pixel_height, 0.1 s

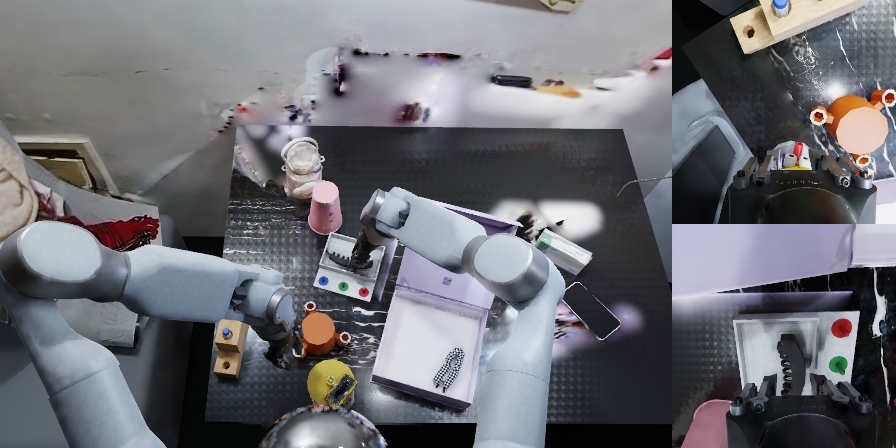R 57 1309 632, -28 96 8, -30 -1 -96, 39. L -73 1219 352, 16 98 -9, 48 0 88, 35. Camera 1344, 1 87 49, 100 -1 0

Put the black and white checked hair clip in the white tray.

R352260037500500500506 L294361125500500500501
